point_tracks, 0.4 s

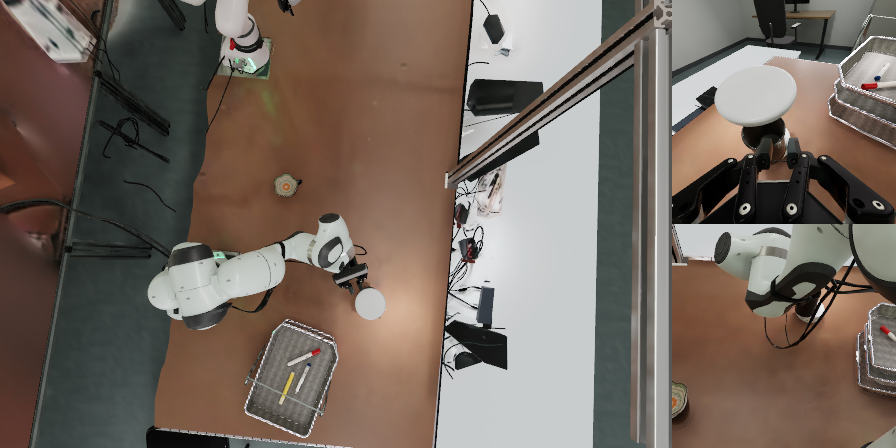R 77 252 1343, 28 79 55, -94 35 -3, 20. Camera 1531, 0 -10 -100
0: (348.0, 266.5, 1.277)
1: (360.6, 286.9, 1.344)
2: (351.1, 290.5, 1.343)

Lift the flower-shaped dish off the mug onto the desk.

0: (341.9, 253.2, 1.264)
1: (354.8, 273.9, 1.333)
2: (345.4, 277.9, 1.330)
